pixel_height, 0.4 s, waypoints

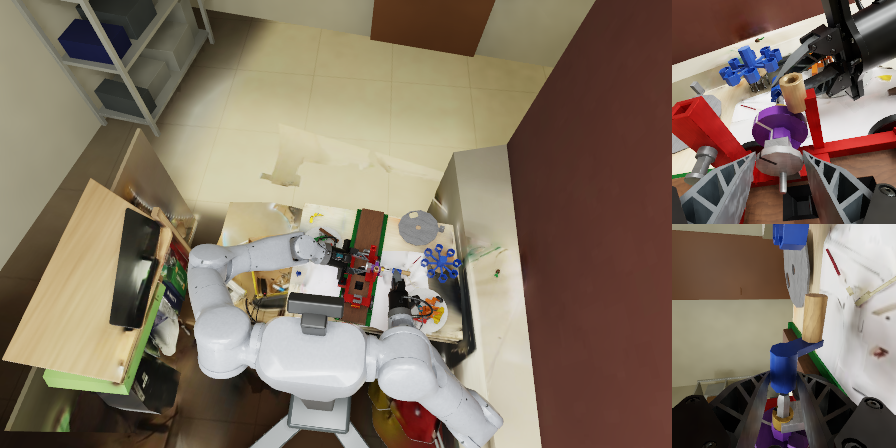R 232 1277 501, -1 21 98, -3 98 -21, 19. L 126 1275 527, 88 48 -3, -18 28 -94, 37. Camera 1355, 2 88 48, 100 -2 0

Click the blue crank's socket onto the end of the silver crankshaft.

R393273077500499500481 L365265080500500500463
